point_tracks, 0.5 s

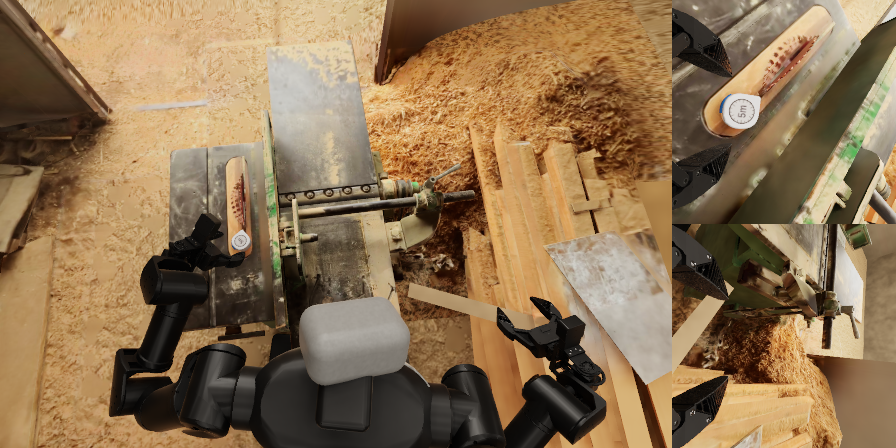R 478 208 1064, -23 -53 82, 96 -27 10, 92. L -305 59 1173, 35 -14 92, 77 61 -20, 83. Camera 1174, 1 -34 -94
0: (541.7, 334.4, 0.966)
1: (493.4, 307.0, 1.058)
2: (531.3, 294.9, 1.069)
10: (207.5, 251.8, 1.062)
11: (246.4, 254.5, 1.163)
12: (221.7, 233.0, 1.184)

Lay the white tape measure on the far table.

10: (216.5, 249.2, 1.096)
11: (249.1, 248.0, 1.200)
12: (234.2, 235.2, 1.214)
